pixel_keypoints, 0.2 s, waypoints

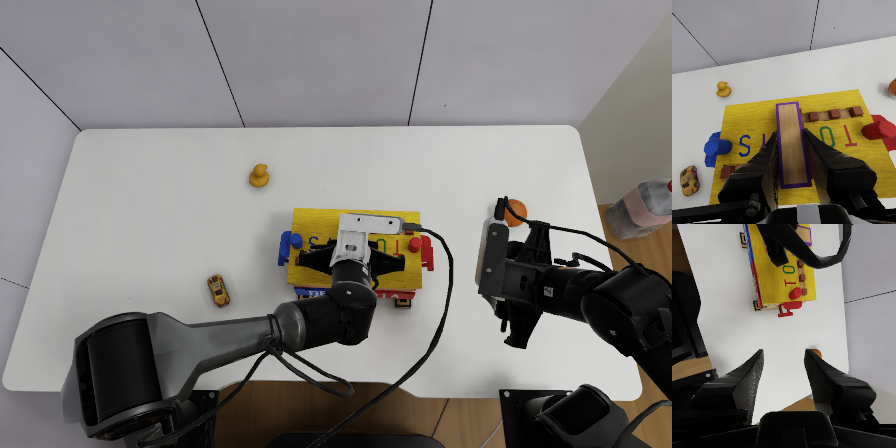R 232 77 627, -21 -1 98, 21 -98 4, 55. L 28 31 742, 5 -35 93, 100 4 -4, 31. Camera 854, -4 -40 -92

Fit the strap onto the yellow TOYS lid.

R716598500653618500663539500 L516577506524530505512529505
